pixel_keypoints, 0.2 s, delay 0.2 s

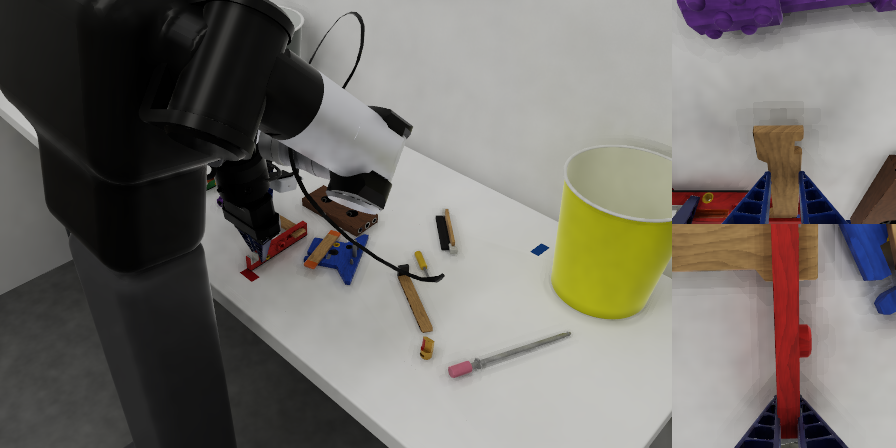R -138 58 1226, 13 69 71, 73 42 -54, 12. L -141 -35 1315, 26 88 39, 68 -45 58, 21. Camera 822, -1 -78 -62

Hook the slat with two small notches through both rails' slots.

R411478500422543497429551503 L414387504437466501427475506
